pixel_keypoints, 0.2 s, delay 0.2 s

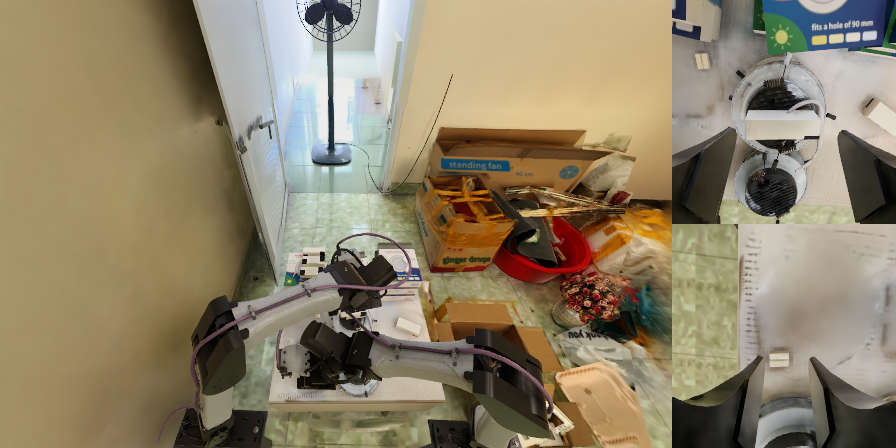R -54 397 694, -59 56 58, -8 -76 65, 36. L 47 221 741, 0 19 98, 98 -17 3, 85. Camera 837, 0 -69 -72

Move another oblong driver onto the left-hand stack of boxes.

R507707500 L522631536535621532496629525
